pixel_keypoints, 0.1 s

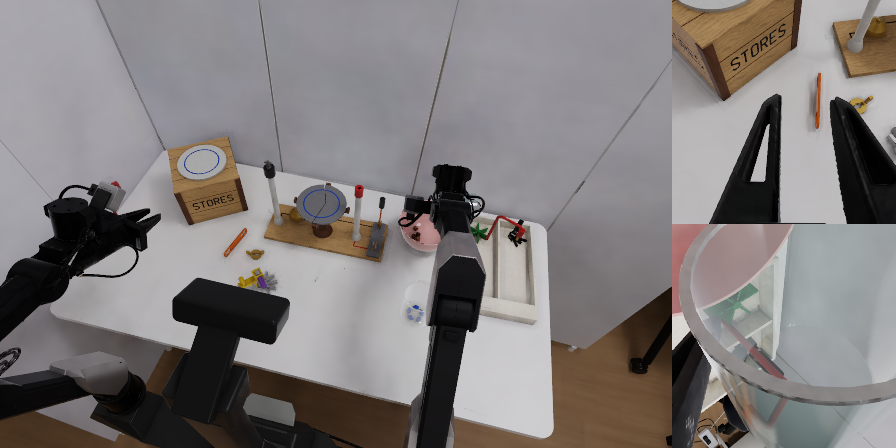R 290 -42 1044, 35 -10 93, 12 -98 -15, 84. L -382 -18 865, 37 -42 83, 91 33 -25, 28. Camera 965, 0 -59 -81

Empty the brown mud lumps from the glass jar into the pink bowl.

R634477482621491487630454493 L267526500326494499305481501
